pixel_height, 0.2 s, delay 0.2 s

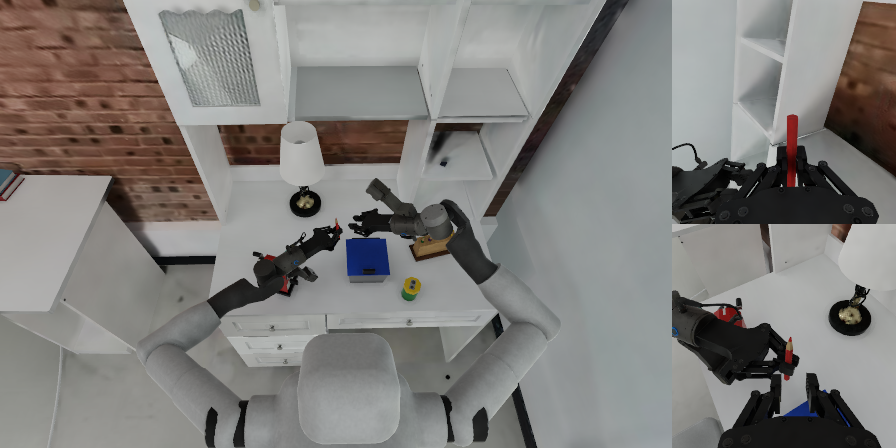R 61 875 611, -74 55 39, 48 1 88, 23. L 17 947 633, 80 -1 60, -59 16 79, 8. Camera 1195, 1 82 57, 100 -1 0

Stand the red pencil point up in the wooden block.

R355222321500500500501 L342228255514512511492
